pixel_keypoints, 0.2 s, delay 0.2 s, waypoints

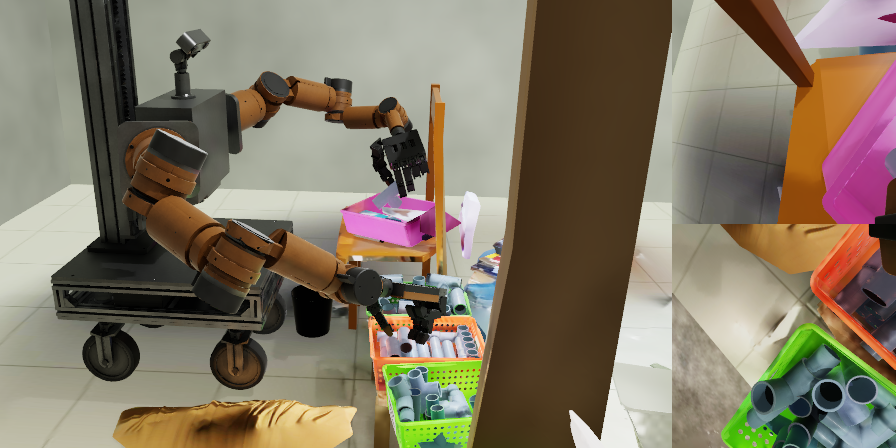R 169 279 1650, -17 96 21, -98 -17 -1, 49, tips -94 -74 149, -103 -124 152, -78 -141 151, -37 -90 43, -19 -109 35. L 215 -123 2228, 2 74 67, 70 46 -54, 35, tips -96 74 149, -104 124 148, -67 126 146, -37 90 43, -18 109 35. Camera 973, 0 -94 -34

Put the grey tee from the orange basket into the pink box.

R575599500577668500554662500t500500500i500500500m500500500r500500500l500500499 L565414503567460505557451502t499500501i500500501m500500500r499500499l500500499
